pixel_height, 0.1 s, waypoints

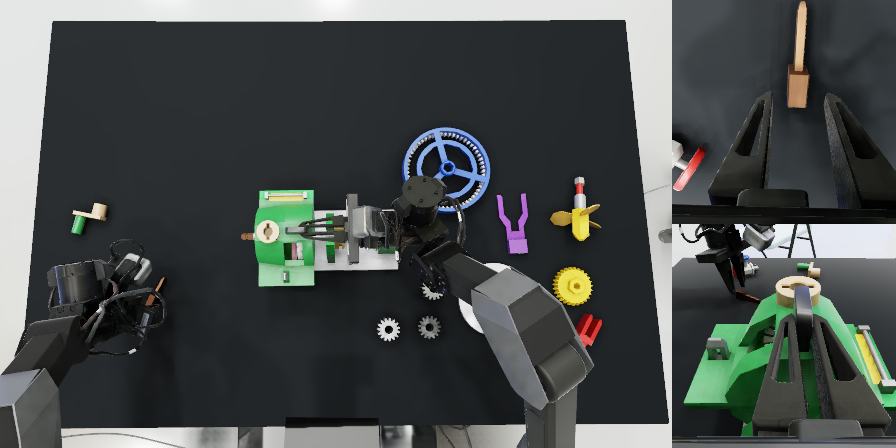R -48 690 85, -100 -1 -2, -2 -1 100, 9. L -352 821 -36, 8 98 16, 92 -1 -38, 29. Camera 853, 0 99 14, 100 0 0

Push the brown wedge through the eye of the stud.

R307230164500501499491 L147304028500500500501
